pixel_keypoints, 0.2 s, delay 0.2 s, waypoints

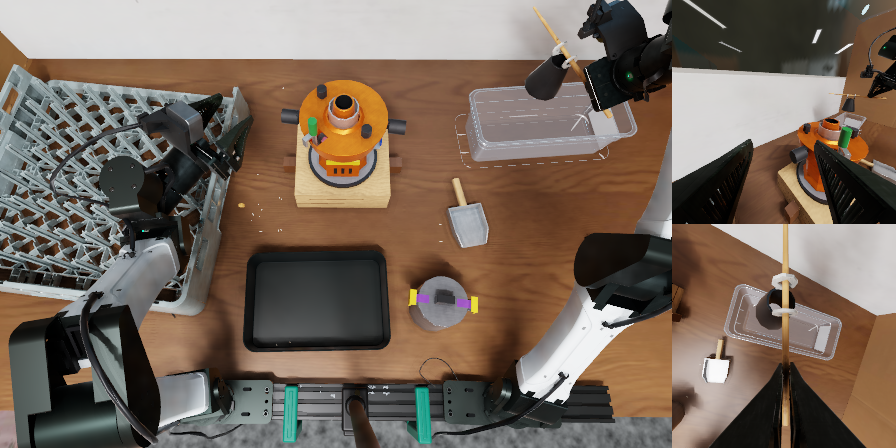R 404 -215 622, 5 -13 99, 92 -39 -10, 6. L -157 -169 604, 61 -77 16, 79 58 -21, 60. Camera 789, 0 -33 -94

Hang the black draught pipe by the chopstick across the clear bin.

R849296558779324546791323550 L344423497418356499377313500
